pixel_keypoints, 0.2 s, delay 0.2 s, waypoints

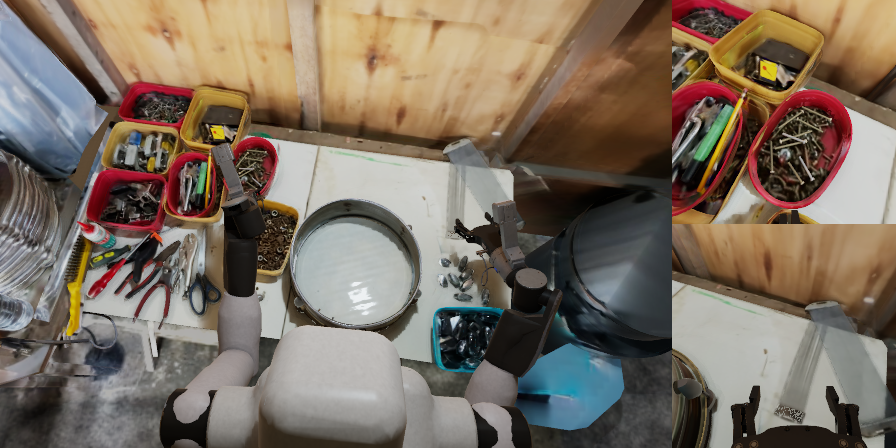R 350 -9 1078, -19 -55 81, 98 -19 9, 70. L -241 -79 1147, -17 -24 96, 93 -35 8, 4. Camera 1159, 1 -36 -93

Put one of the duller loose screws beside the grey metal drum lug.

L389522473405497474398498476
